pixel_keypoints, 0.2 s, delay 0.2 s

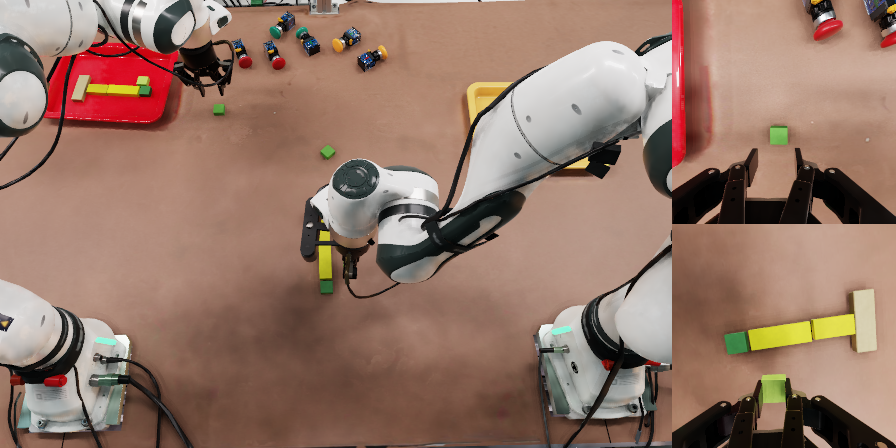R 31 78 1017, -1 40 91, 7 -91 40, 27. L -310 -333 1174, 1 41 91, 100 -4 1, 44. Camera 1016, -1 -41 -91

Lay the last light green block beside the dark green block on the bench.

R509541497509577502509565492 L365249502389301502366302502
